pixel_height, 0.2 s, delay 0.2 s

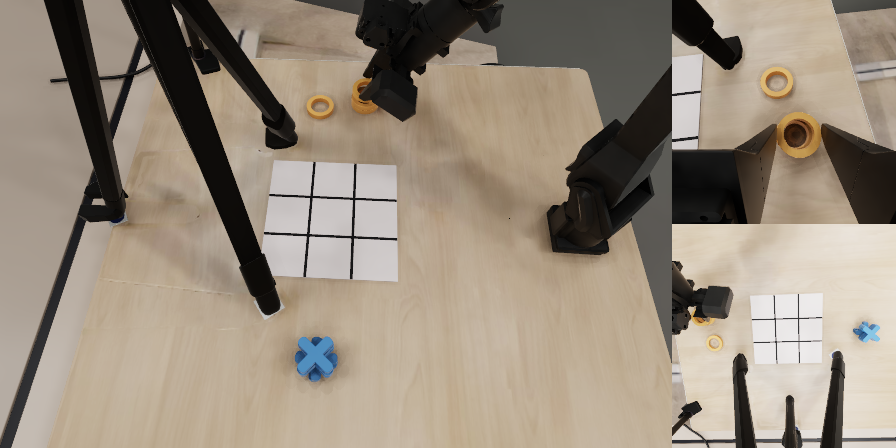R 49 501 489, -56 82 9, 17 0 99, 36. Camera 544, 0 89 46, 100 0 0

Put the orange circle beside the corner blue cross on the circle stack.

R368084044500500500515
